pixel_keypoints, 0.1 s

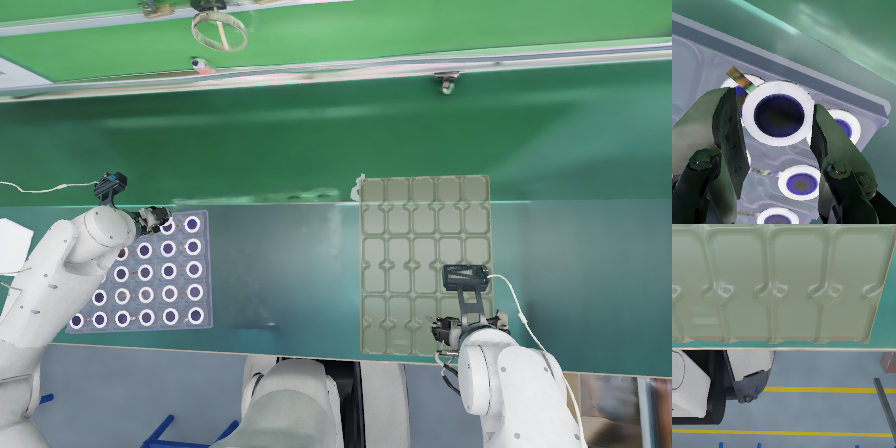R 237 184 642, 14 -2 99, 99 -1 -14, 125. L -435 -18 849, 2 -17 99, 88 -47 -10, 36. Camera 835, -15 -6 -99

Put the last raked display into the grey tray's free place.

R641679500583643501667646500 L285507502322488503308503501
